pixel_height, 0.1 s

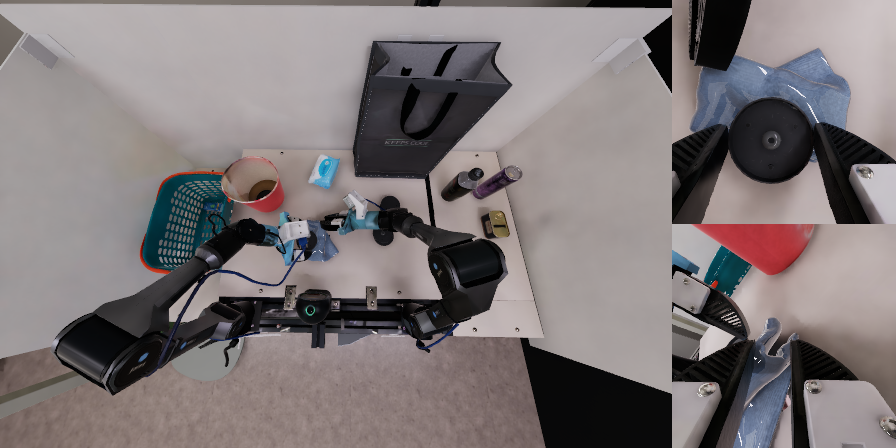R -36 636 196, -90 42 10, 39 67 63, 29. L -103 640 129, 50 86 9, 17 1 -99, 72. Camera 690, 0 96 28, 100 0 0

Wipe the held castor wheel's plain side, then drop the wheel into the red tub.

R326224045499498497498 L306246052498501500483
